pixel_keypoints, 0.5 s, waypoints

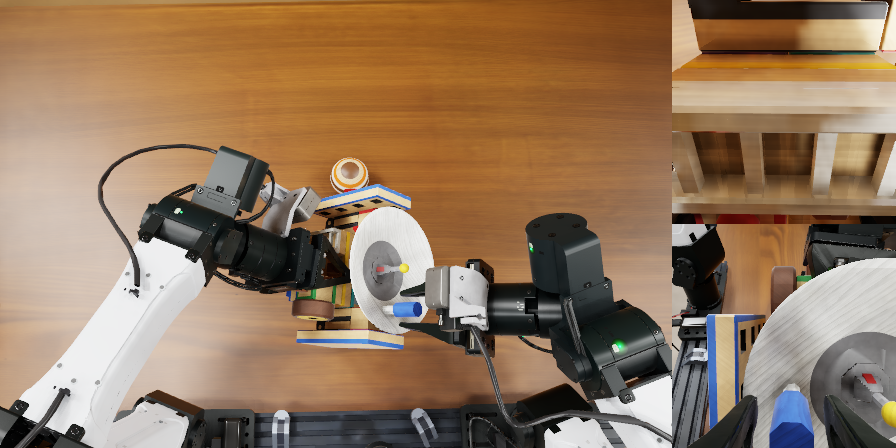R 88 100 667, -88 7 48, 8 -96 28, 35. L -13 70 741, 72 31 62, 68 -15 -72, 63. Camera 903, 0 -31 -95

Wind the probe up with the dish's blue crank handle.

R679629500575643508575610496 L415541500509577505472583495
